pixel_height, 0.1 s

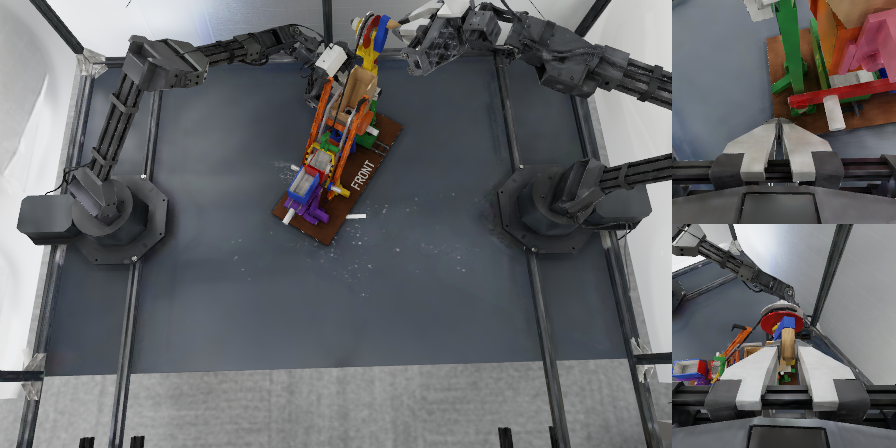R 102 621 534, -71 50 51, 57 -2 82, 13. L 21 947 616, 68 65 -35, -59 20 -78, 1. Camera 968, -1 95 30, 100 1 0

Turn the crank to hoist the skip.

R395042336497495499487 L348103007499500503499
